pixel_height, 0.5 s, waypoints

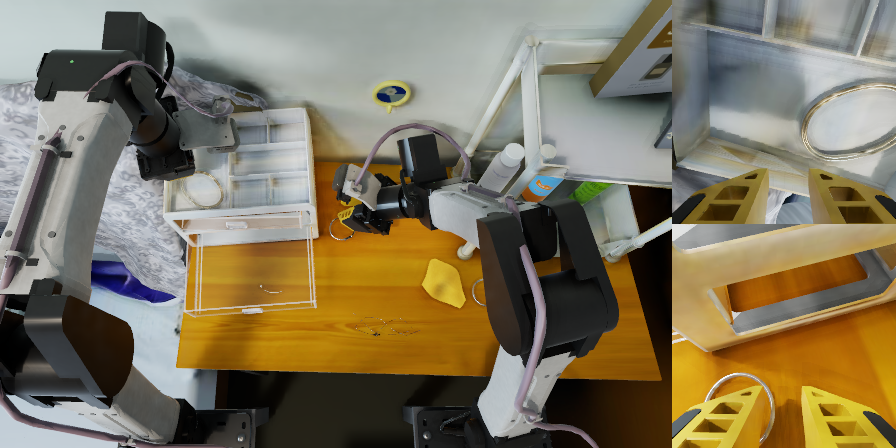R 18 749 312, -75 64 16, 22 1 98, 21. L -234 580 327, -4 98 21, 26 22 -94, 21. Camera 776, 0 94 35, 100 0 0

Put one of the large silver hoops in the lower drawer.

R347217008488507499501 L193171148484514500499
